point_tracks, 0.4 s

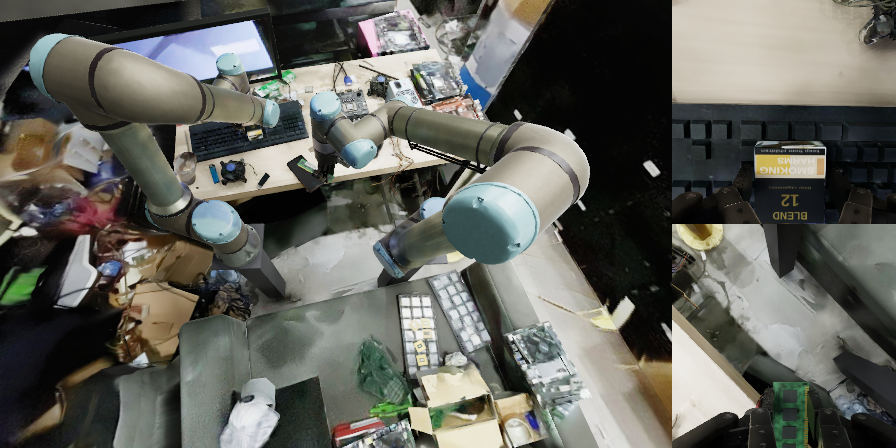R -28 -160 1004, -1 39 92, -53 78 -34, 29. L -322 -367 1188, -3 34 94, -96 25 -12, 66. Camera 991, 1 -40 -92
0: (327.1, 153.7, 0.894)
1: (331.7, 170.4, 1.012)
2: (323.6, 181.2, 0.996)
10: (246.0, 108.9, 1.075)
11: (242.8, 132.6, 1.183)
12: (264.6, 127.9, 1.193)

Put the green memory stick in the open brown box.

0: (317.8, 189.8, 0.825)
1: (321.0, 206.6, 0.939)
2: (318.0, 211.8, 0.932)
10: (246.3, 103.5, 1.025)
11: (246.3, 130.0, 1.129)
12: (261.0, 129.1, 1.134)
